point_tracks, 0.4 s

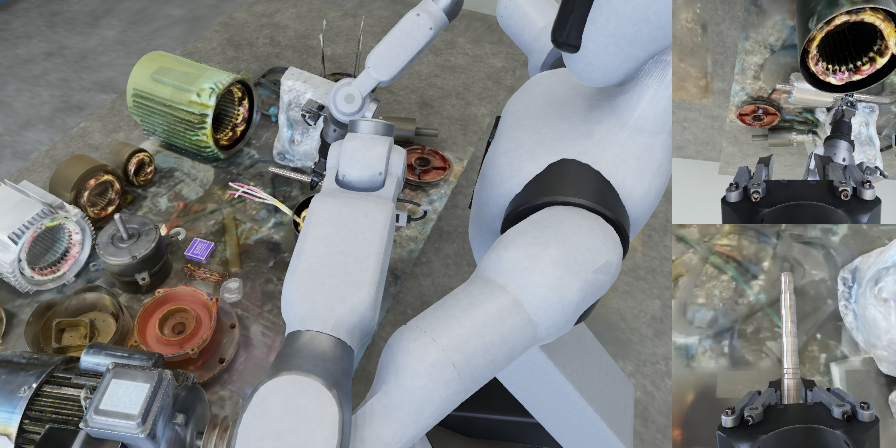R -57 -99 1293, -30 54 79, 36 -70 62, 20. L 75 -110 925, 11 -13 98, -99 -11 10, 47. Camera 935, 0 -66 -75
0: (327.1, 155.0, 1.199)
1: (310.8, 190.6, 1.281)
2: (316.8, 180.4, 1.306)
10: (374.4, 164.9, 0.807)
11: (358.7, 162.0, 0.929)
12: (395.1, 165.6, 0.922)

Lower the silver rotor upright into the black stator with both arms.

0: (343.7, 152.4, 1.157)
1: (315.5, 182.3, 1.235)
2: (317.5, 176.8, 1.248)
10: (374.2, 165.0, 0.807)
11: (358.0, 162.0, 0.928)
12: (395.3, 165.8, 0.922)
